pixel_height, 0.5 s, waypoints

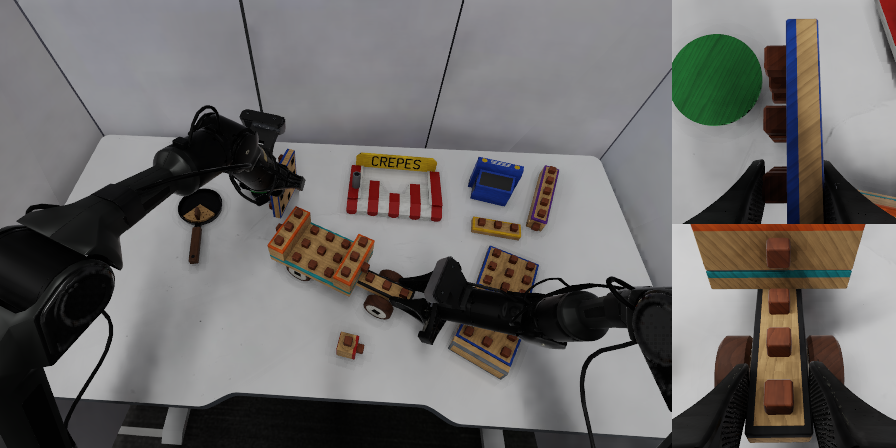R 113 634 288, -77 49 41, 46 -1 89, 31. L -113 562 467, 12 90 42, 96 0 -28, 27. Camera 695, 0 83 56, 100 0 0

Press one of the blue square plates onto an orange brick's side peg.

R402293062500500500469 L251202151504518497473
